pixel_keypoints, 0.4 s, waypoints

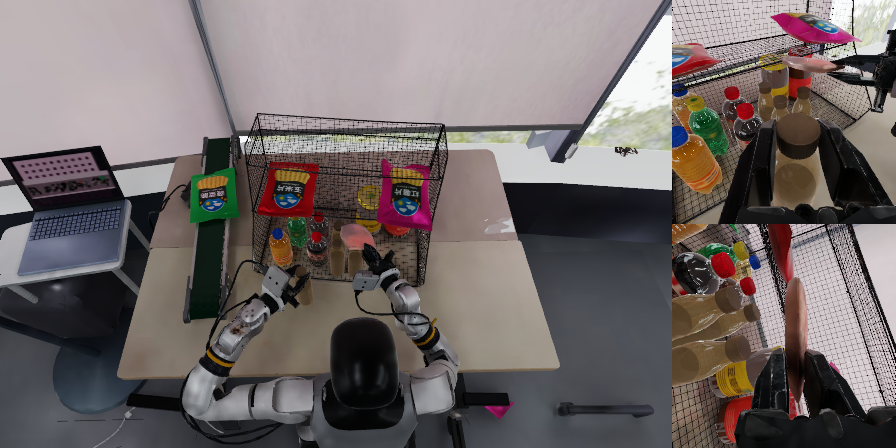R 76 63 1042, -48 -68 56, 24 -71 -66, 11. L -80 114 973, 61 -55 57, 79 52 -34, 26. Camera 1129, -1 -55 -83

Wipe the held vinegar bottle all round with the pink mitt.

R567603499532557486537548497 L454622501490575506484569497
